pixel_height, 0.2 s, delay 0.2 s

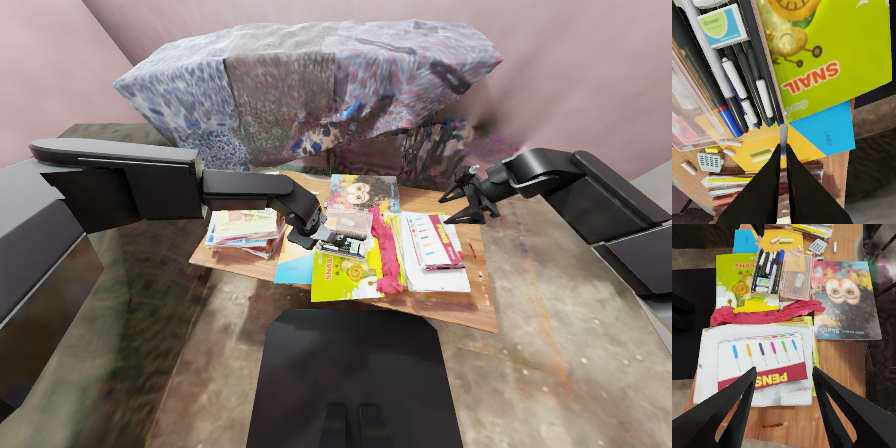R 267 405 276, -58 81 4, 8 0 100, 63. L -90 500 239, -2 100 1, -44 0 -90, 6. Base. Camera 572, -3 86 51, 100 4 0

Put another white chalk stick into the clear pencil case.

R446210168500500500499 L340245072500474496494
